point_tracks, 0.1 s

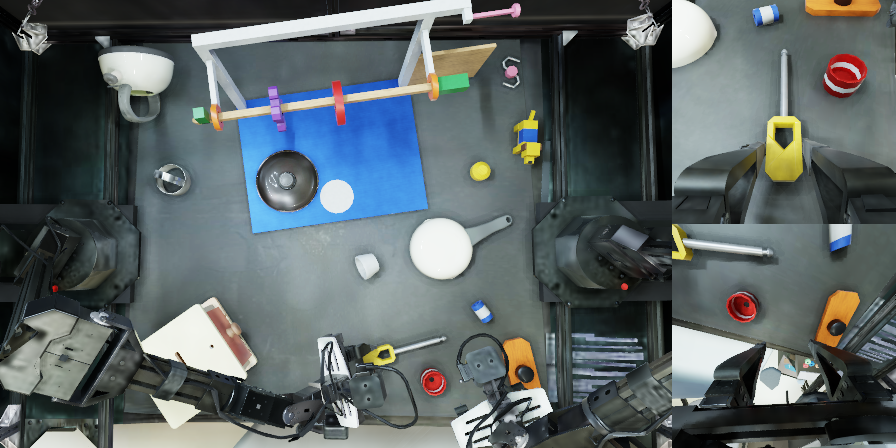R 258 309 784, 1 6 100, 94 -34 1, 63. L 71 247 824, 72 -15 67, 26 96 -6, 31. Camera 870, -1 -6 -100
0: (509.6, 428.6, 0.664)
1: (461.7, 409.9, 0.783)
2: (506.3, 393.6, 0.784)
10: (326.7, 384.7, 0.743)
11: (378.7, 372.8, 0.823)
12: (371.4, 345.4, 0.826)

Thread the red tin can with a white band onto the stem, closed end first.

0: (510.9, 426.2, 0.665)
1: (463.2, 406.9, 0.785)
2: (508.0, 391.0, 0.785)
10: (313.8, 390.8, 0.717)
11: (369.4, 374.7, 0.794)
12: (363.5, 352.3, 0.796)
